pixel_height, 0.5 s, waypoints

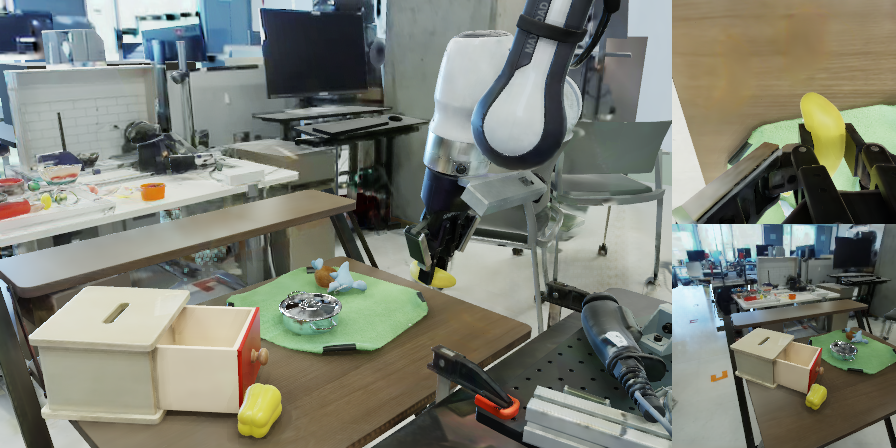R 144 338 821, -10 99 14, -75 1 -66, 27. Camera 448, 0 30 95, 100 0 0

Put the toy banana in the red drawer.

R321269152484442465473
